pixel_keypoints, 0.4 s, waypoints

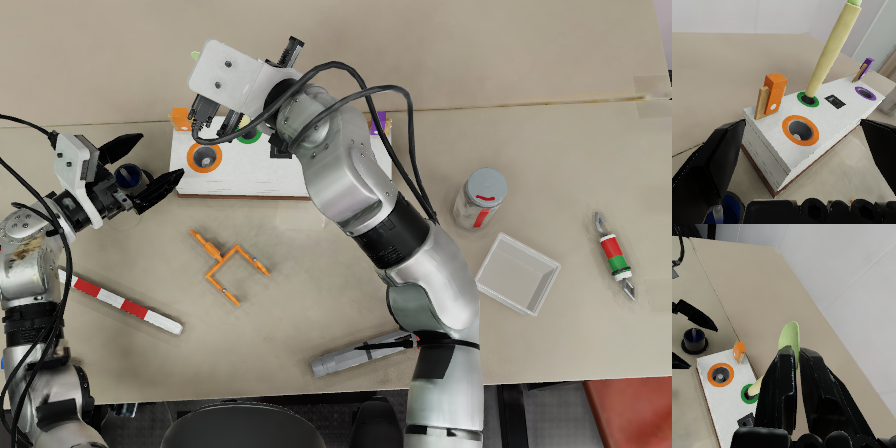R -118 -163 706, -65 -48 59, 49 -86 -17, 5. L -225 -84 858, 71 -57 40, 70 54 -47, 86. Camera 924, 0 -29 -96

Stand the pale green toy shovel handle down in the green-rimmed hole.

R459342525384288522393263524 L238481500346432500298370500
